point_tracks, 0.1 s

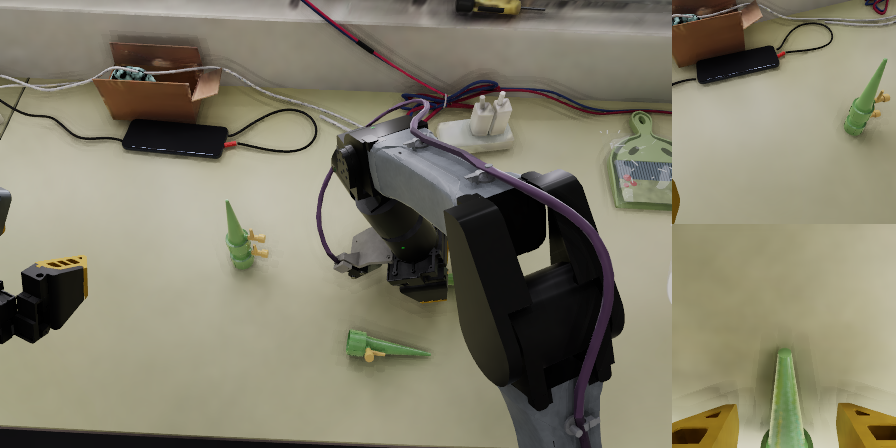R 133 67 767, 46 53 71, 13 -83 54, 38. L -288 22 560, 37 -42 83, 91 34 -23, 93. Camera 699, 0 -54 -84
0: (403.3, 226.6, 0.682)
1: (437.2, 295.0, 0.752)
2: (438.6, 255.8, 0.783)
10: (-87.4, 315.5, 0.461)
11: (82.2, 268.0, 0.547)
12: (-11.1, 226.1, 0.573)

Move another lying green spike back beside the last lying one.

0: (403.2, 226.8, 0.682)
1: (437.1, 293.8, 0.753)
2: (438.5, 257.1, 0.782)
10: (-87.3, 315.4, 0.461)
11: (82.3, 267.9, 0.547)
12: (-11.1, 226.0, 0.573)
